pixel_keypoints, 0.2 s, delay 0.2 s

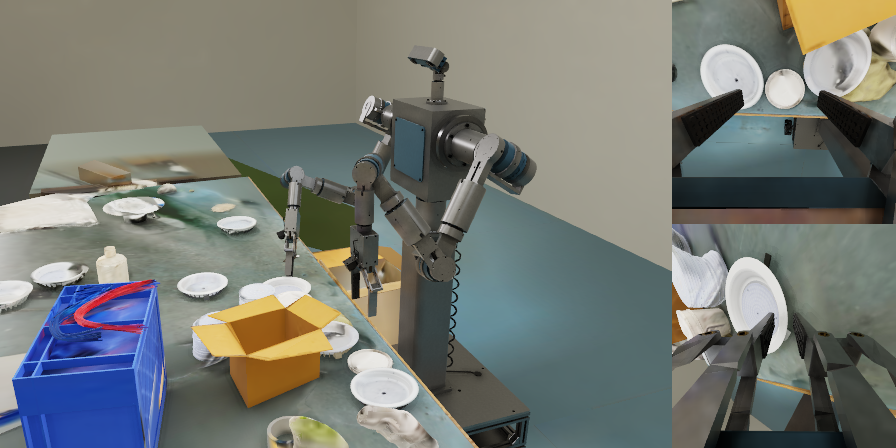R -161 165 2065, -5 96 -26, 8 26 96, 25. L 71 215 1540, 1 94 34, -37 -32 87, 92. Camera 908, 0 -94 -34

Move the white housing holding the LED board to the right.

R456522500452571497454575502 L528561500519611500537640500
